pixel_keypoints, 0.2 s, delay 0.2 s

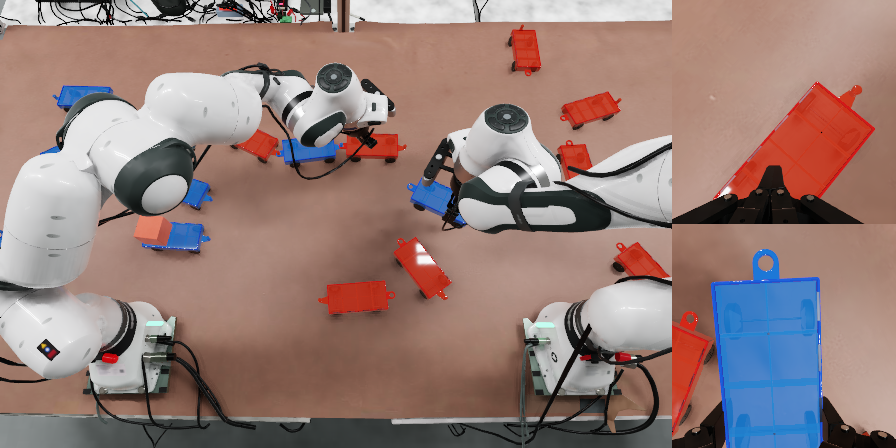R 288 -42 987, 2 36 93, 50 -81 30, 72. L 79 -236 1131, 24 15 96, 62 73 -27, 0. Camera 1041, -1 -34 -94

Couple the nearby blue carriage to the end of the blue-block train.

R647417510629465515632438504 L519353509530382508524372509
